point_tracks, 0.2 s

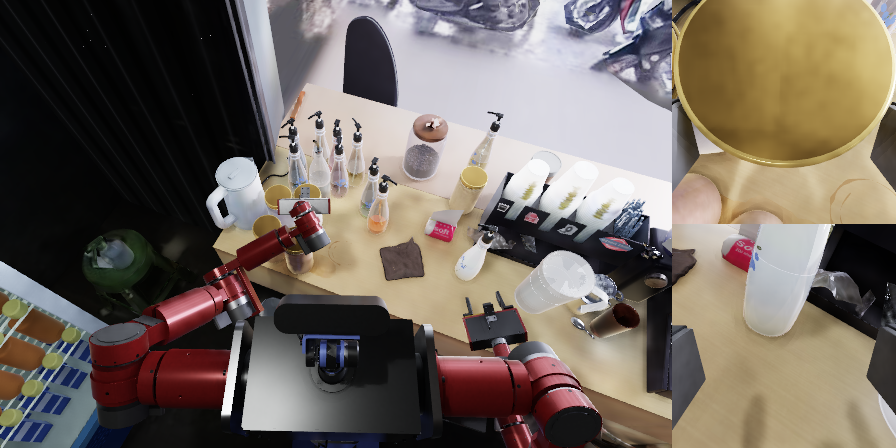R 438 227 1185, 1 -61 79, 95 -24 -20, 78. L -92 -62 1270, -1 -9 100, 100 -2 1, 78. Camera 1232, 0 -51 -86
0: (495.8, 334.1, 1.090)
1: (466.7, 303.8, 1.194)
2: (500.4, 297.2, 1.175)
10: (304.5, 206.4, 1.151)
11: (322.5, 204.2, 1.271)
12: (291.8, 204.8, 1.270)

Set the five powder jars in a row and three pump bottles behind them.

10: (304.3, 206.2, 1.151)
11: (318.8, 204.1, 1.271)
12: (295.0, 204.6, 1.271)
